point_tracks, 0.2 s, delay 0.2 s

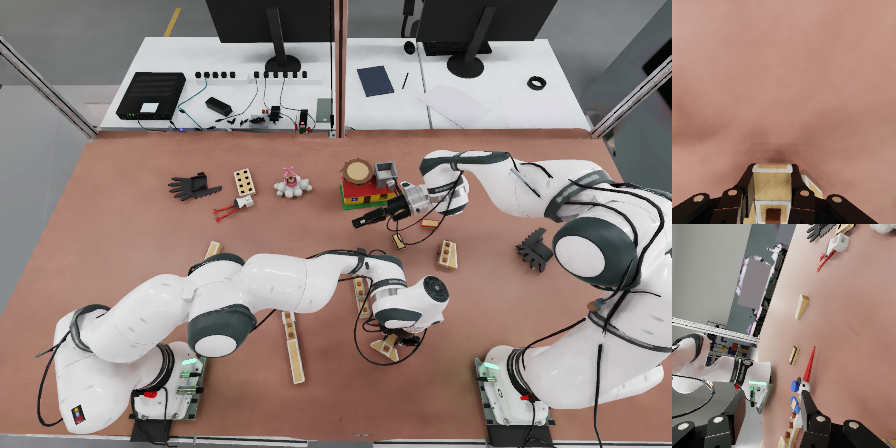R 66 -1 945, -93 34 11, 16 11 98, 51. L 179 373 943, -15 63 76, 85 48 -22, 31. Camera 1046, -1 -44 -90
0: (391.5, 210.8, 0.932)
1: (355.3, 222.5, 0.910)
2: (357.2, 224.9, 0.980)
10: (403.3, 325.2, 0.852)
11: (398.2, 343.3, 0.937)
12: (384.1, 334.4, 0.949)

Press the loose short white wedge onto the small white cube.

0: (391.1, 210.6, 0.933)
1: (354.9, 222.3, 0.911)
2: (356.9, 224.6, 0.981)
10: (403.9, 323.7, 0.861)
11: (394.9, 339.2, 0.950)
12: (389.4, 335.8, 0.954)
